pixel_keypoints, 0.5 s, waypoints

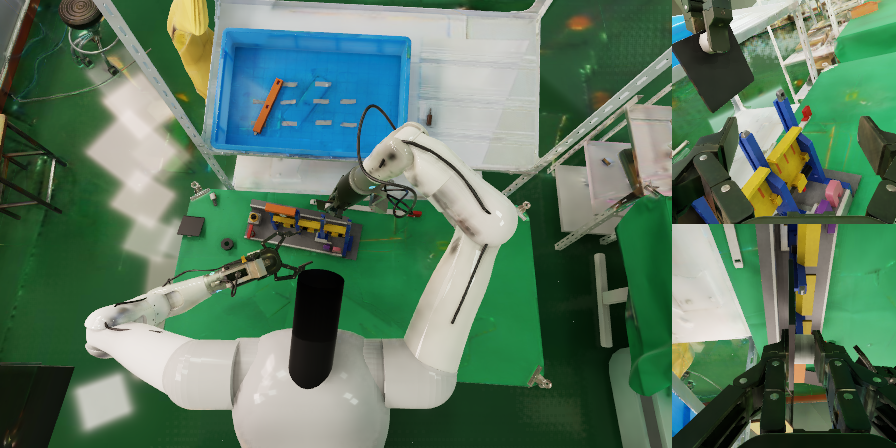R -18 -49 1118, -34 22 92, -20 94 -29, 18. L -84 65 1157, 92 -35 15, 35 94 5, 88. Camera 1347, 1 -30 -95

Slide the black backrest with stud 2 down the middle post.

R486455530474469524472478529 L433565515479565517461511521
